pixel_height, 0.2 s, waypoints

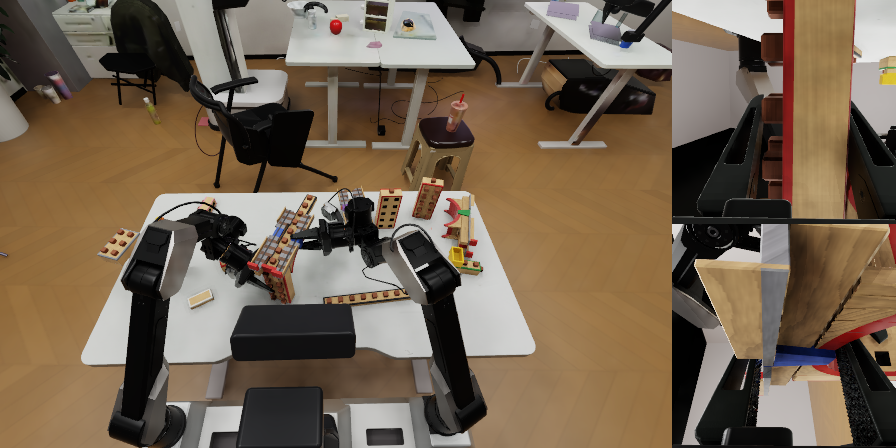R -95 636 451, -99 7 -11, 6 100 7, 41. L -156 720 381, 78 54 -31, 36 0 93, 43. Camera 804, 1 78 63, 100 -1 0

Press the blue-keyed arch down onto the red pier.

R297242168500500500459 L274282083499500501520
